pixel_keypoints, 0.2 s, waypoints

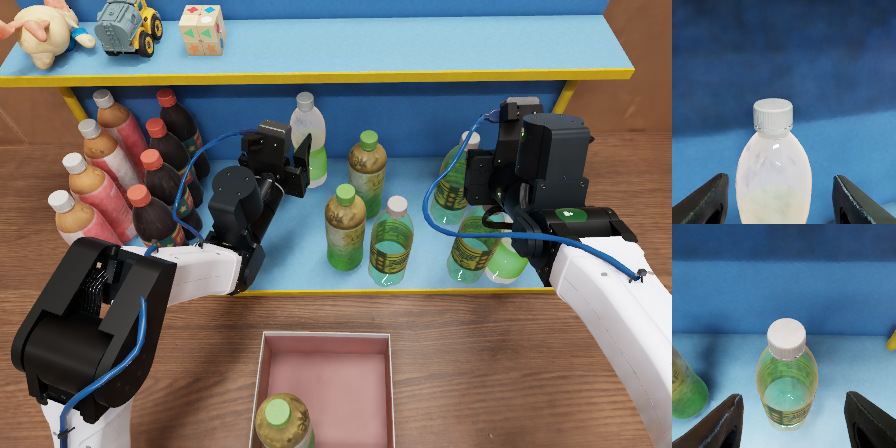R 218 -95 651, -3 -44 90, 100 -5 1, 50. L -71 -141 743, 33 -81 48, 94 27 -20, 51. Camera 741, -1 -56 -83

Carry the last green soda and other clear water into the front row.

R681442505622399504674396505 L427451498476370494434355494
